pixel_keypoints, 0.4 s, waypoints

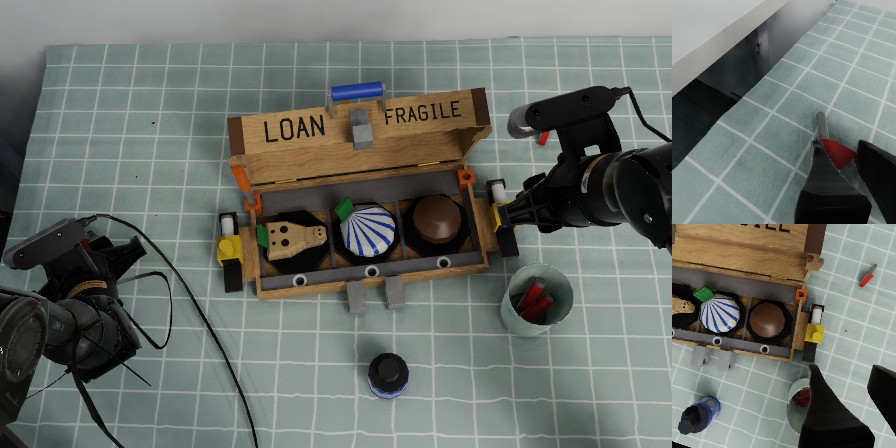R 213 -30 707, -10 -2 99, 94 -32 9, 36. L -325 29 891, -39 -44 81, 87 -47 16, 28. Camera 849, -3 -38 -93

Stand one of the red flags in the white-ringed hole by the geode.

R764451500680470500734443500 L265640405305534413268535418
